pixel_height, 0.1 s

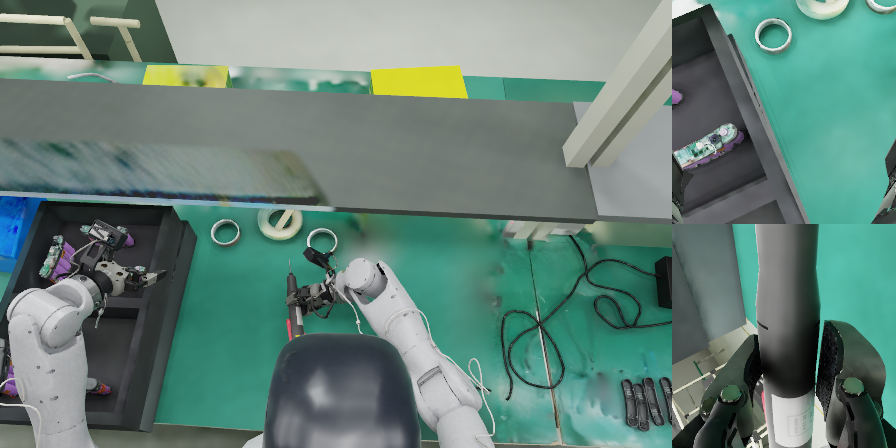R -107 1237 418, -78 63 -2, 63 78 1, 35. L -424 989 436, 35 59 73, 89 2 -45, 121. Camera 1376, 0 88 47, 100 0 0

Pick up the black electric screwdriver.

R293302145501500501465
